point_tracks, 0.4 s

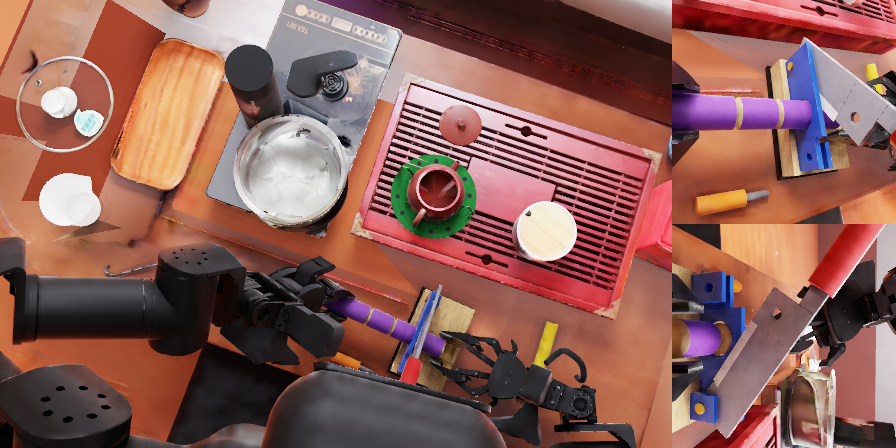R 163 193 1180, -89 -35 30, 41 -90 14, 35. L 7 124 1189, 64 13 76, -38 91 17, 29. Camera 1252, 0 -16 -99
0: (516.9, 382.1, 1.145)
1: (435.1, 366.3, 1.177)
2: (449.1, 333.0, 1.184)
10: (287.1, 300.4, 1.098)
11: (334.1, 318.4, 1.194)
12: (346.5, 290.0, 1.185)

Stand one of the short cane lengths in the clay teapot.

0: (521.4, 377.6, 1.141)
1: (441.3, 357.7, 1.176)
2: (450.7, 334.5, 1.181)
10: (287.2, 300.4, 1.098)
11: (337.8, 309.9, 1.191)
12: (342.8, 298.4, 1.188)
